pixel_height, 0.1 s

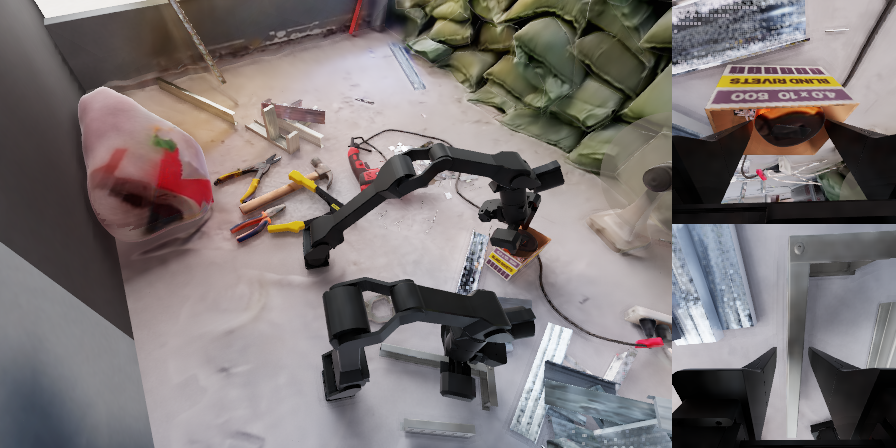R 245 779 227, 0 100 0, -20 0 -98, 36. L 487 748 530, 40 89 -20, 59 -8 81, 85. Camera 825, 0 79 61, 100 0 0

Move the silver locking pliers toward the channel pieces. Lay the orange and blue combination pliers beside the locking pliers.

R449359051500500500499 L520237081500500501501
